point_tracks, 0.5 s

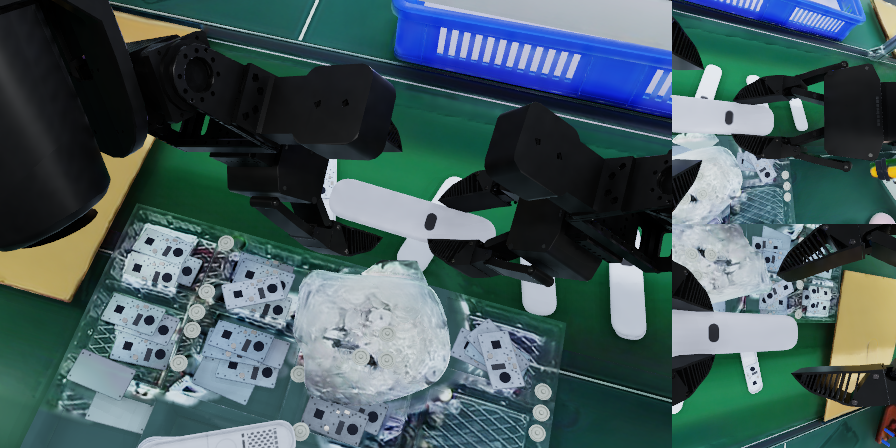R 102 1 644, -58 5 81, 31 -91 27, 36. L 37 -25 607, 63 27 73, -23 96 -15, 73. Camera 762, 0 -52 -85
0: (563.6, 217.7, 0.546)
1: (442.6, 254.4, 0.637)
2: (459.2, 197.2, 0.652)
10: (282.0, 144.1, 0.519)
11: (367.8, 247.4, 0.600)
12: (392.1, 141.3, 0.614)

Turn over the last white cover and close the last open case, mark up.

0: (561.0, 220.8, 0.538)
1: (443.4, 255.4, 0.631)
2: (453.8, 206.2, 0.642)
10: (280.4, 141.0, 0.506)
11: (358.6, 251.8, 0.589)
12: (382.6, 144.7, 0.609)
